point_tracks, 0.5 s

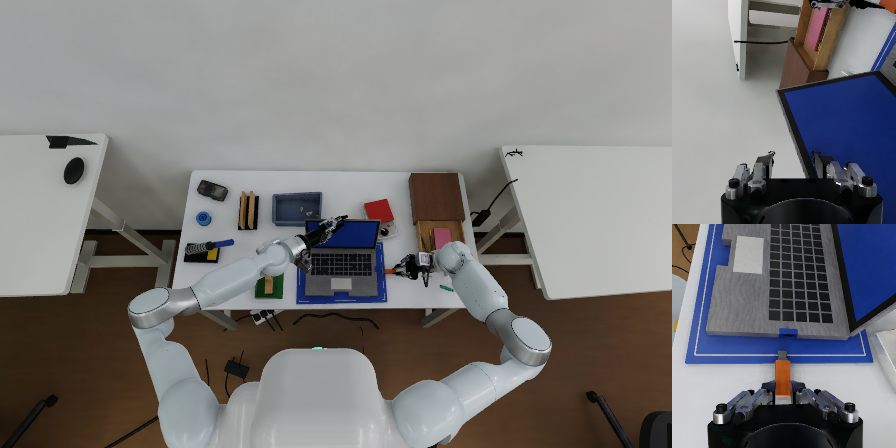R 222 181 1403, -52 26 82, 1 -95 31, 18. L 26 -10 1279, 73 -42 54, -26 56 79, 41. Camera 1375, 2 -40 -91
0: (415.8, 266.1, 1.306)
1: (394.2, 276.3, 1.398)
2: (393.8, 266.5, 1.409)
10: (317.2, 236.1, 1.214)
11: (341.0, 226.1, 1.303)
12: (345.9, 216.0, 1.254)

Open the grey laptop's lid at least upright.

0: (416.3, 264.8, 1.304)
1: (394.5, 272.5, 1.399)
2: (394.3, 267.3, 1.405)
10: (316.9, 236.5, 1.213)
11: (340.8, 226.5, 1.302)
12: (345.6, 216.4, 1.253)
